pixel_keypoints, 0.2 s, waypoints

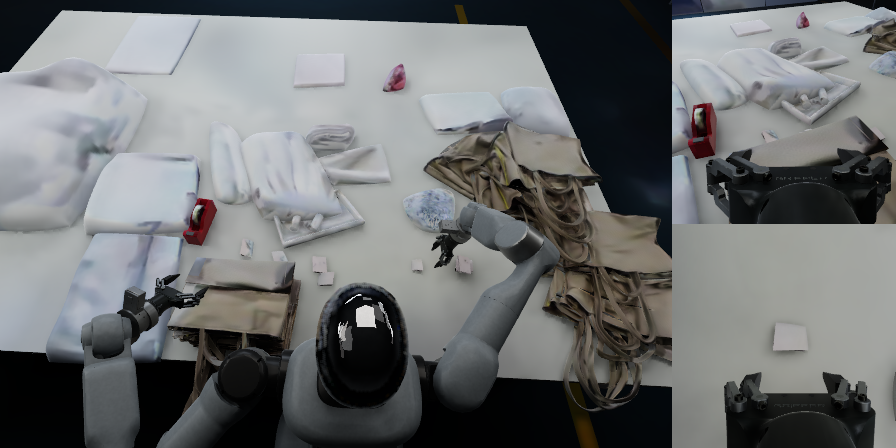R 386 135 1444, -25 52 81, 1 -84 54, 74. L -427 170 1104, 32 -30 90, 92 34 -21, 102. Camera 1343, 2 -55 -84

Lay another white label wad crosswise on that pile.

R604533511591568513589540508
